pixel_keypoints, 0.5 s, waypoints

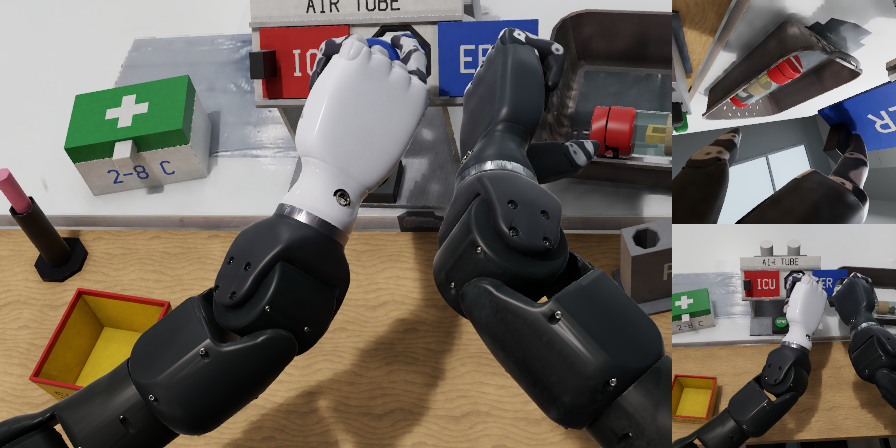R 177 -92 771, 76 -16 63, -51 -75 42, 89, tips 9 75 168, 8 174 172, -5 102 119, -25 104 120, -43 106 119. L 30 -124 777, -8 -58 81, 63 -66 -41, 41, tips -17 83 166, -18 147 177, -2 100 118, 18 103 120, 36 106 119. Camera 693, -22 -61 -76

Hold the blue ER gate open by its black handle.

R620350500767404499679255501t500501500i500500500 L562380521550255530534281508t500500500i500500500
